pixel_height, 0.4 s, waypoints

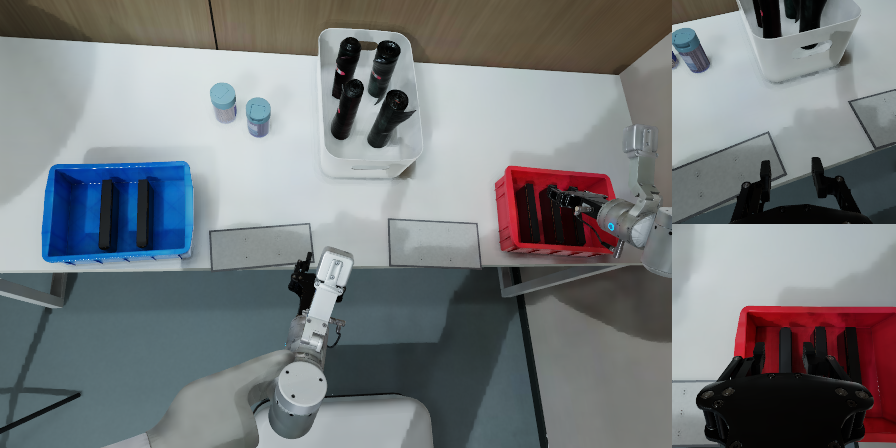R 551 721 312, 1 80 60, 100 0 -1, 36. L 87 740 159, 18 57 80, 98 0 -22, 39. Camera 875, 14 94 30, 99 -15 0

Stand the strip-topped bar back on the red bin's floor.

R569191167500500500501 L321265135500500500501
